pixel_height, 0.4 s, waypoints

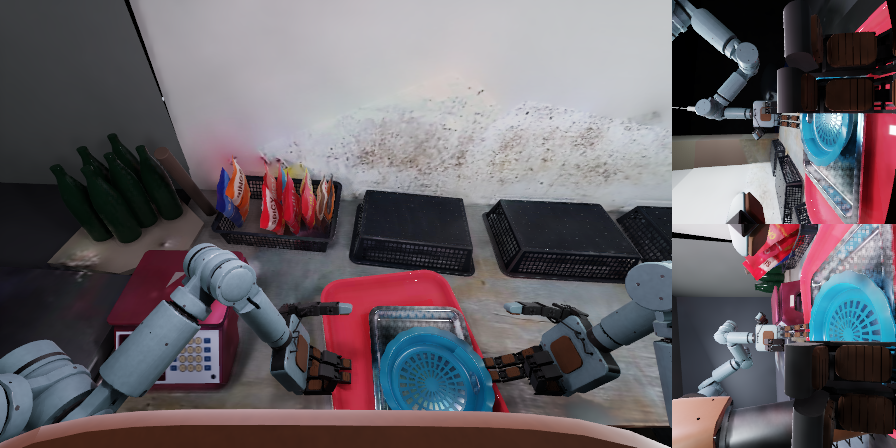R 327 594 286, -96 -21 18, 27 -85 45, 144, tips -79 -43 124, -125 -203 92, -100 -216 88, -14 -81 61, 5 -92 53. L 26 594 283, 97 -23 11, 26 87 -42, 147, tips -81 47 121, -118 210 87, -93 223 82, -12 83 62, 8 92 53. Base. Camera 806, 0 70 71, 100 0 0

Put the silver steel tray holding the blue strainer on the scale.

R478339205499499500501t500500500i502502503m501501502r500500500l500500500 L348341201499499500500t501500500m501498502r500500499l500500500 B500500500
